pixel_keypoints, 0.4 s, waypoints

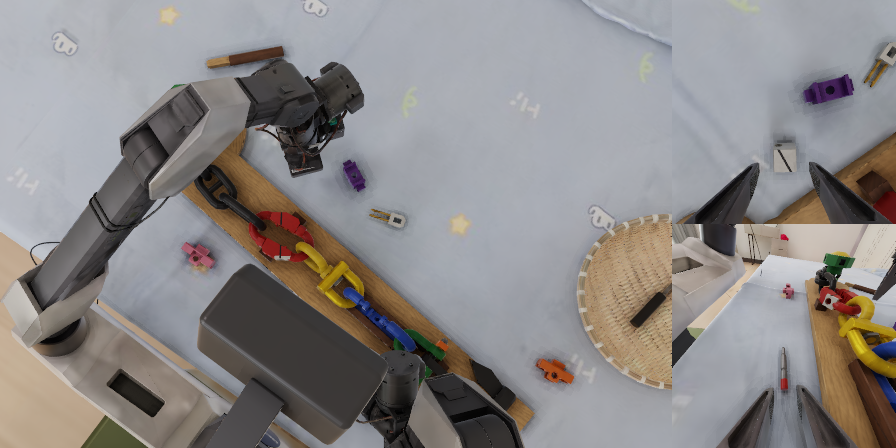R -5 215 1145, -53 -34 78, 56 -83 2, 22. L -56 -114 1181, 0 18 98, 26 95 -18, 49. Camera 1190, 0 -18 -98

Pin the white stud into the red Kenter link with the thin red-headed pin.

R533755512484711511497682511 L462366518471432516459368517
